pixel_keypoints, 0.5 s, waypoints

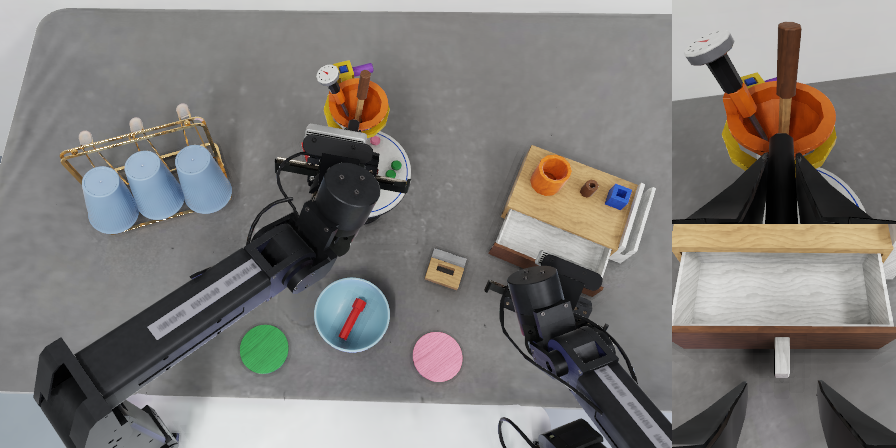R 324 103 919, 29 -25 92, 90 38 -19, 41. L 21 -117 799, 17 -72 67, 98 18 -6, 15. Camera 976, -2 -37 -93

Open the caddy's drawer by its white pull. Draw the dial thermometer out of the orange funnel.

R708643497686584498727609497 L539463493533367494519369491
